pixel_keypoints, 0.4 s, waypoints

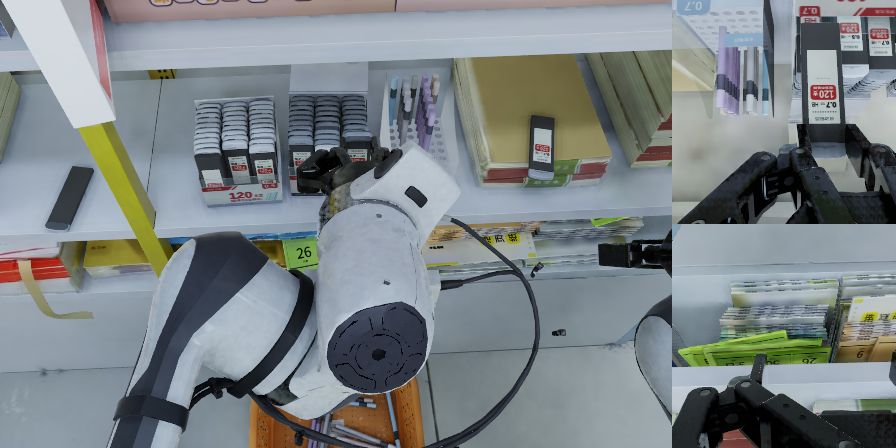R 398 36 785, -3 2 100, -100 4 -3, 88. L 26 -88 689, -1 -50 86, -100 2 0, 32. Camera 718, 0 -52 -85

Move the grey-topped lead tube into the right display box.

L524413536511348528528348528
